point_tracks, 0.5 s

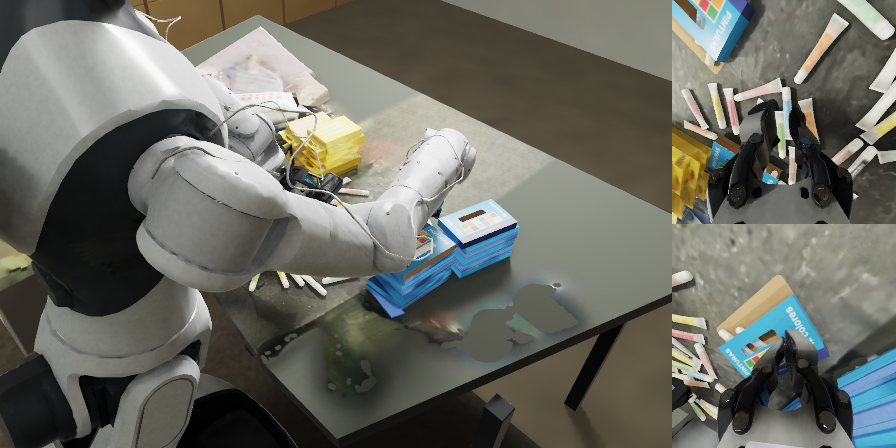R 175 -13 1235, -9 44 90, 92 39 -10, 0. L -48 2 1195, 51 67 54, -49 74 -46, 12. Camera 844, 0 -74 -67
0: (427.6, 191.9, 1.127)
1: (410.6, 216.4, 1.236)
2: (418.9, 219.9, 1.234)
10: (282.7, 185.7, 1.131)
11: (310.1, 230.6, 1.188)
12: (317.7, 219.7, 1.203)

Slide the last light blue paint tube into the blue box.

0: (427.5, 192.7, 1.128)
1: (410.5, 217.3, 1.237)
2: (418.8, 220.8, 1.235)
10: (285.9, 188.9, 1.130)
11: (312.8, 233.8, 1.188)
12: (320.6, 222.8, 1.202)
